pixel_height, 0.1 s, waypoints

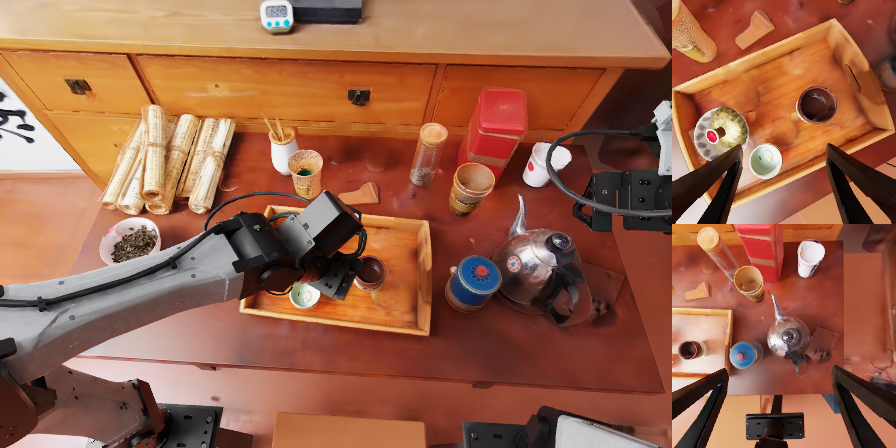R 364 398 266, 2 88 47, 100 1 -6, 98. L -18 567 278, 25 87 43, 86 0 -51, 79. Camera 709, -1 85 53, 100 1 0

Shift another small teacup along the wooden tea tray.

R620211312 L348255149500523499501
